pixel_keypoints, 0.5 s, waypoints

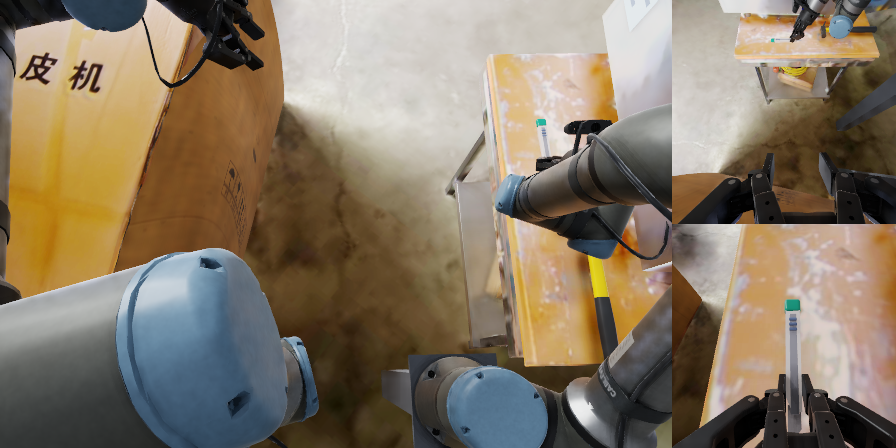R 495 -145 1047, -1 -22 98, 100 -2 1, 20. L -124 -272 700, 50 25 83, 2 95 -30, 52. Camera 970, 1 -30 -95

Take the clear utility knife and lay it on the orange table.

R746407470701401473733400474 L363162500420268500421210500
